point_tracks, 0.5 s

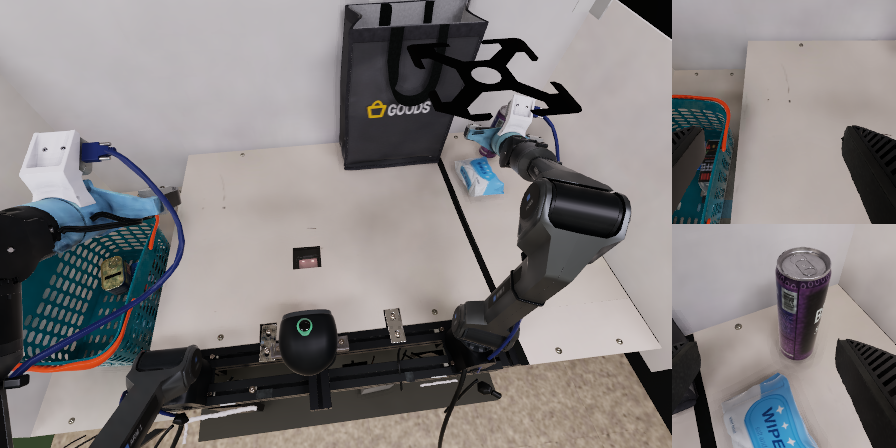R 417 -233 808, 25 -42 87, 95 26 -15, 93. L -318 -42 490, -7 -28 96, 99 -9 5, 93. Camera 703, 0 -55 -84
0: (506.8, 143.6, 0.704)
1: (474.1, 129.9, 0.817)
2: (519.3, 139.1, 0.799)
10: (79.0, 217.2, 0.375)
11: (170.7, 194.6, 0.492)
12: (96.8, 200.7, 0.487)

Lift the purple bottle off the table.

0: (510.6, 149.4, 0.728)
1: (481.0, 132.8, 0.838)
2: (525.2, 142.8, 0.818)
